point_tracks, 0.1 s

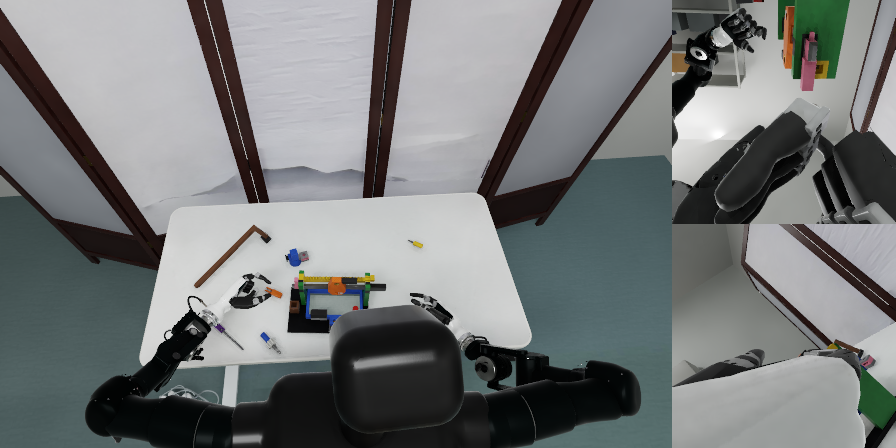R 210 201 1089, -79 -61 -3, 9 -17 98, 38, tips -18 136 187, -13 185 188, -25 143 149, -46 148 144, -68 151 138. L -188 183 1121, 99 -15 -5, -9 -80 59, 31, tips 44 116 189, 44 186 194, 49 130 148, 69 134 140, 89 138 129. Camera 1182, -1 -57 -82
0: (446.9, 324.1, 1.093)
1: (413.8, 301.4, 1.061)
2: (411.7, 293.9, 1.118)
3: (-0.018, 0.136, 0.187)
4: (-0.013, 0.185, 0.188)
5: (-0.025, 0.143, 0.149)
6: (-0.046, 0.148, 0.144)
7: (-0.068, 0.151, 0.138)
10: (227.6, 295.1, 1.127)
11: (269.2, 281.1, 1.136)
12: (269.1, 297.3, 1.106)
13: (0.044, 0.116, 0.189)
14: (0.044, 0.186, 0.194)
15: (0.049, 0.130, 0.148)
16: (0.069, 0.134, 0.140)
17: (0.089, 0.138, 0.129)

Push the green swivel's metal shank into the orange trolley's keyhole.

0: (463.9, 324.3, 1.083)
1: (423.8, 311.1, 1.059)
2: (423.5, 299.3, 1.119)
3: (-0.018, 0.137, 0.187)
4: (-0.013, 0.184, 0.188)
10: (228.2, 294.9, 1.127)
11: (269.8, 280.0, 1.138)
12: (269.6, 298.2, 1.104)
13: (0.044, 0.117, 0.189)
